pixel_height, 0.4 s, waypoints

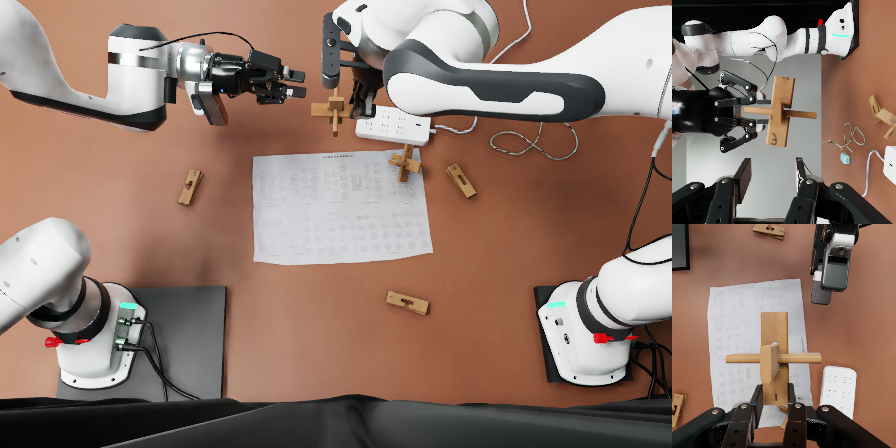R 46 780 503, -19 98 0, 1 0 100, 27. L -60 788 559, 99 0 -15, 0 100 0, 46. Camera 1102, 1 94 33, 100 -1 0

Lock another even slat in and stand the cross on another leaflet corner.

R328148264525474480473 L243085265511501554501
